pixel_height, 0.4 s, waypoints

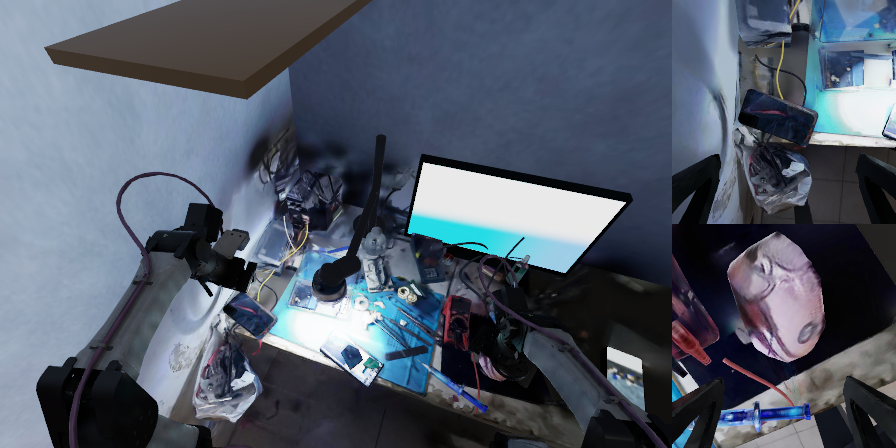R 380 784 299, 19 97 14, 74 -5 -67, 79. L -246 639 443, 11 91 39, 96 0 -28, 89. Camera 879, -1 72 69, 100 1 0

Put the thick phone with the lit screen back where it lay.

R562363095493480512511 L234276240500500500501
